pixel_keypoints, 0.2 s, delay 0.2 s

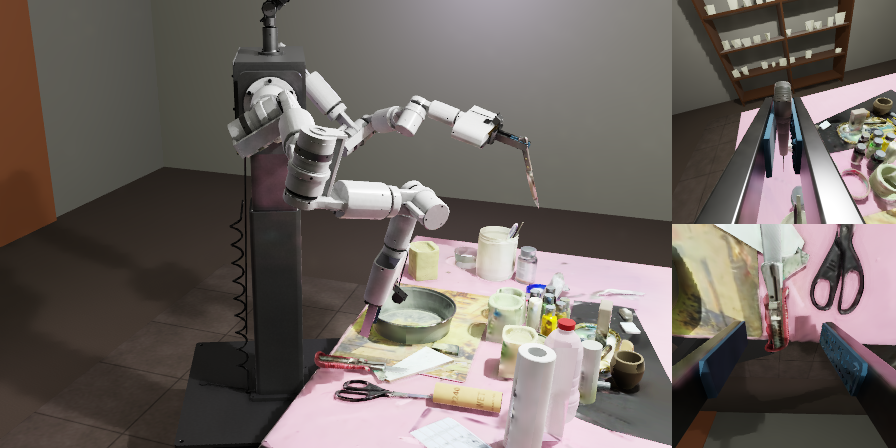R 74 218 1671, -25 88 41, -30 33 -89, 60. L 506 -213 2055, 85 40 -33, -50 45 -74, 9. Base. Camera 905, 0 -94 -34

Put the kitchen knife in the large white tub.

R549579500538637498529659502 L650361503685400509687396506 B500500500
